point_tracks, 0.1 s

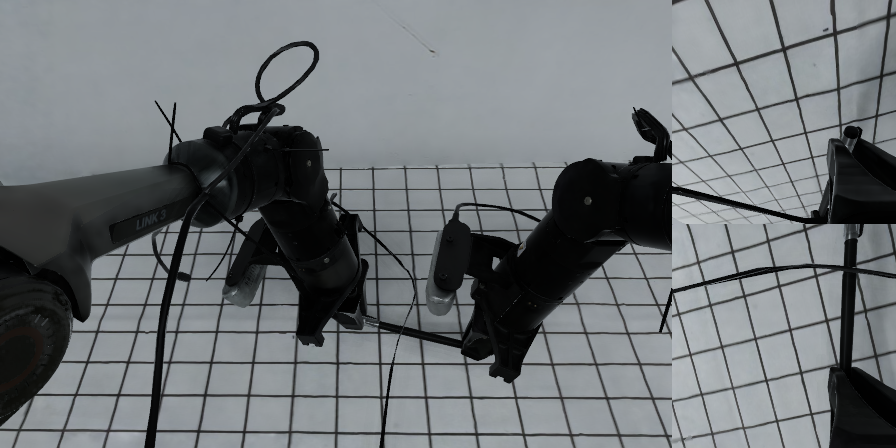R 141 121 573, -26 63 73, 27 -68 68, 7. L 17 95 595, 31 65 70, 29 -76 58, 10. Camera 570, -3 -66 -75
0: (536.3, 276.4, 0.485)
1: (473.4, 353.9, 0.564)
2: (476.1, 332.2, 0.582)
10: (314.0, 242.9, 0.511)
11: (355.9, 302.2, 0.603)
12: (348.4, 326.2, 0.586)

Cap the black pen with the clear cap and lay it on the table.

0: (534.9, 276.6, 0.486)
1: (472.4, 351.1, 0.567)
2: (474.5, 335.0, 0.580)
10: (327.7, 245.8, 0.509)
11: (367.6, 308.7, 0.598)
12: (362.7, 325.0, 0.586)
